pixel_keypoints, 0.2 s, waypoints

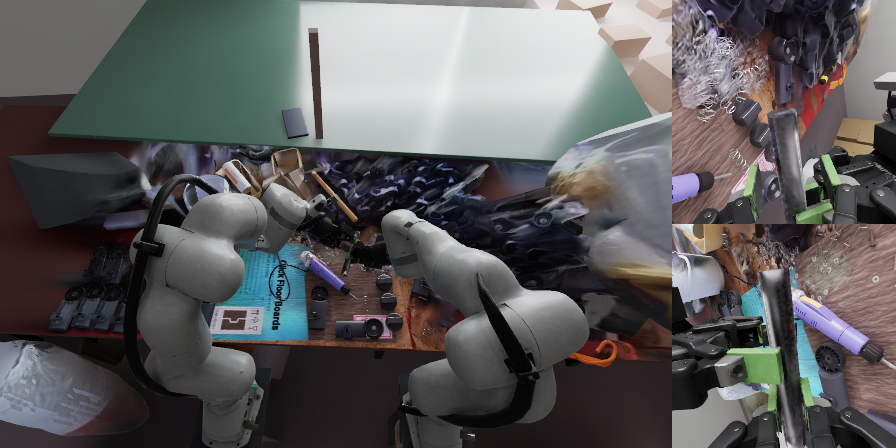R 49 112 1189, -73 18 66, 62 57 54, 22. L 55 75 1218, 79 50 35, 55 -32 -77, 58. Camera 1260, -1 -55 -83

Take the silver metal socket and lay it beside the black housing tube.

R544544500513549505517553495 L488506500519531513513536488
